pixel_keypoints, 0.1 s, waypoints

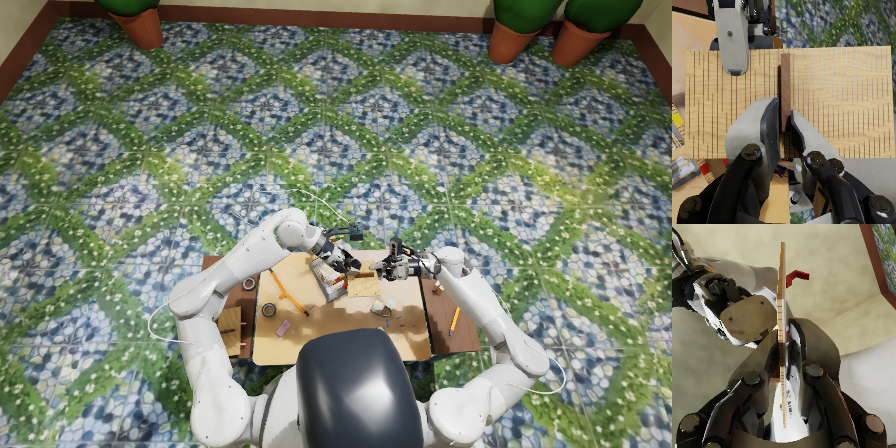R 111 142 1070, -100 4 3, 5 88 48, 4. L 63 144 1024, 76 56 33, 1 49 -87, 7. Camera 1324, 2 -46 -89

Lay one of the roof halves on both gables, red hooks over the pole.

R573564500535558495535575504 L490539500521574504520568496
